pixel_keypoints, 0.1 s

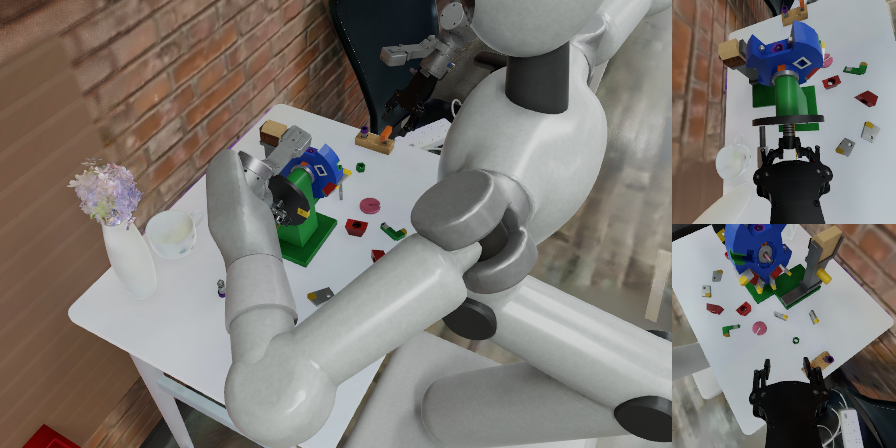R 138 -235 1357, -52 77 38, -50 -63 59, 61. L -128 -22 1148, 6 15 99, 86 50 -13, 22. Camera 983, 0 -68 -73

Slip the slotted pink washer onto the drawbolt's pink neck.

R583286493568371497543339494 L424465501440485502431477499
